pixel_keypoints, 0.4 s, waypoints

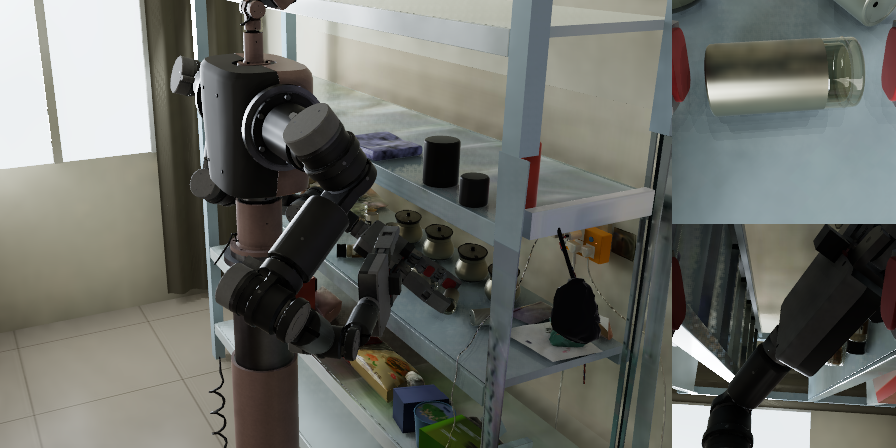R 131 73 1797, 25 -35 90, 4 94 35, 106. L 283 178 1942, 80 59 -11, -36 34 -87, 105. Base. Camera 869, 0 -94 -34

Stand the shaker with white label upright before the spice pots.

R546579500 L576571502611625511619602495 B500500500
